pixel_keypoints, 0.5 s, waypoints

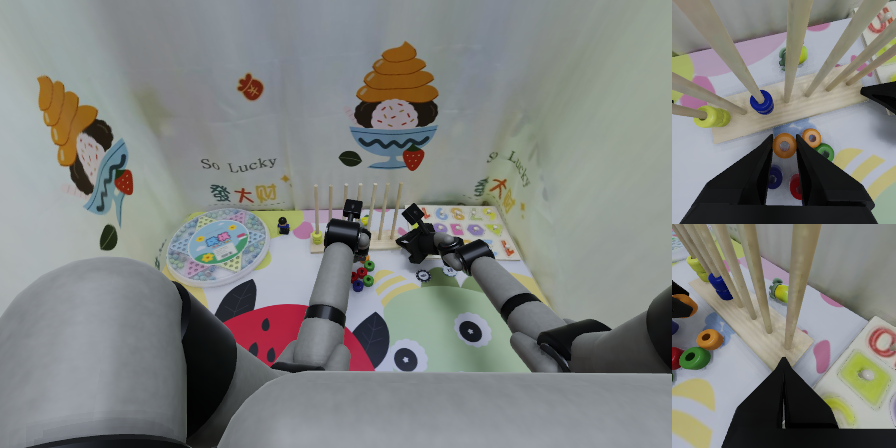R 180 51 851, -57 2 82, 70 -52 49, 0. L 37 63 803, 13 16 98, 97 16 -16, 28. Base. Camera 674, 0 -69 -72

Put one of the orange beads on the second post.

R598530501561532501565526501 L494469386514492394507488395 B500500500
